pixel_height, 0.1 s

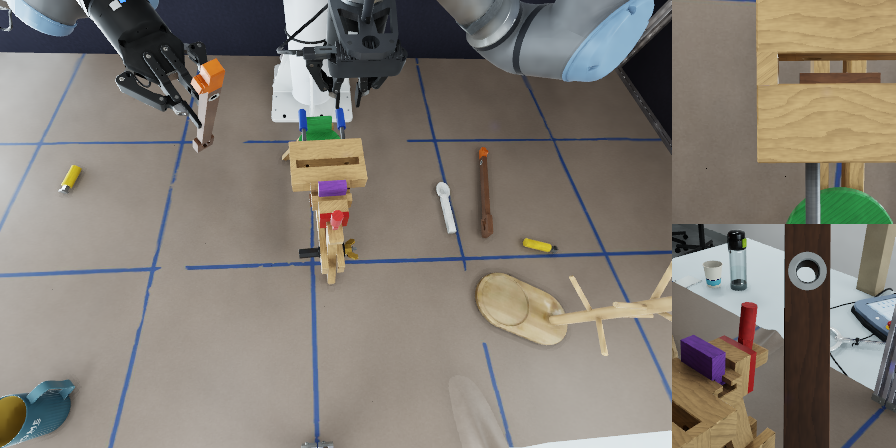R -186 325 322, 58 54 -61, -70 -4 -71, 18. L 37 349 395, 0 99 10, -99 1 -11, 32. Camera 703, 4 91 41, 100 -5 0

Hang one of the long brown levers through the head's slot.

R201092411504506483482 L347100353
